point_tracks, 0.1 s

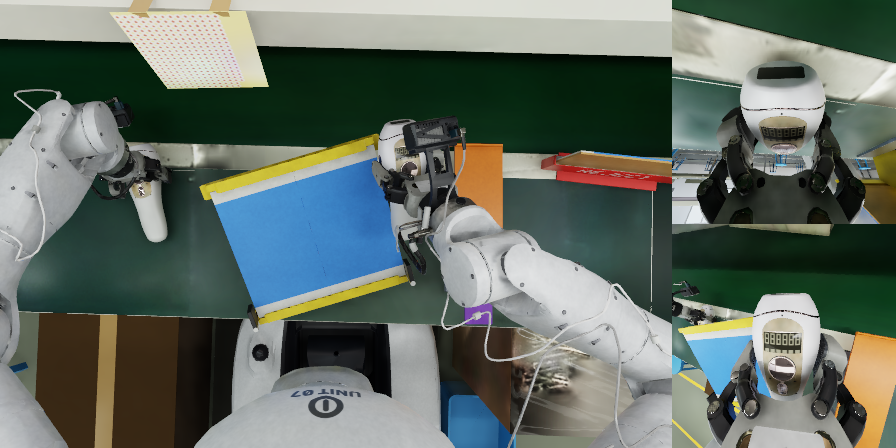R 99 -98 739, -36 -62 70, 93 -22 29, 80. L -378 -85 948, 4 20 98, 98 -19 0, 80. Camera 962, -1 -3 -100
0: (438.8, 207.2, 0.656)
1: (370.1, 167.1, 0.725)
2: (427.5, 155.6, 0.754)
10: (117.1, 161.4, 0.830)
11: (171.0, 176.8, 0.948)
12: (121.9, 186.1, 0.948)

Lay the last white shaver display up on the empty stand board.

0: (426.0, 217.6, 0.655)
1: (370.5, 174.1, 0.730)
2: (404.9, 166.0, 0.746)
10: (117.0, 161.3, 0.830)
11: (161.0, 178.7, 0.948)
12: (132.0, 184.2, 0.948)
